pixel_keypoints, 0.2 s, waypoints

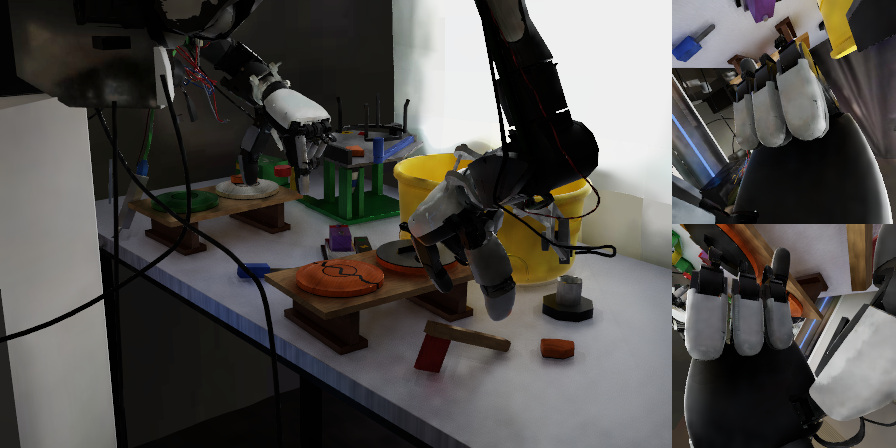R 156 79 924, -7 97 25, 49 25 -83, 77, tips 30 124 76, 33 23 84, 22 77 10, 38 76 -3, 52 74 -17. L -92 -65 1299, -38 88 -28, 78 14 -61, 94, tips 27 -128 76, 27 -8 81, 21 -71 12, 36 -70 -1, 51 -70 -13. Camera 438, 0 -95 -30

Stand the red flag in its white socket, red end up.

R646462495610597493662635497t500500500i500500500 L472346500
